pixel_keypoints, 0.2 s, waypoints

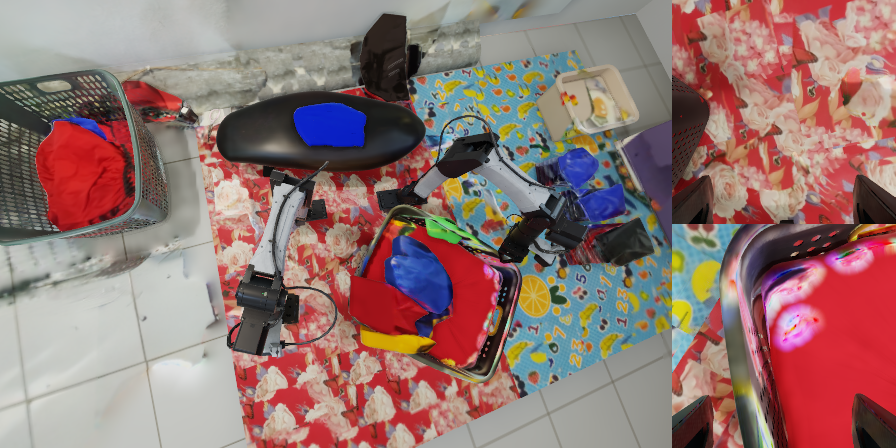R 570 94 822, 14 57 81, -65 67 -37, 69. L -147 240 664, 2 48 88, -100 5 0, 69. Camera 1160, 13 -17 -98

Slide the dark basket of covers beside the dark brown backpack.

R684512508675522509667557507 L434621500428635500464633500
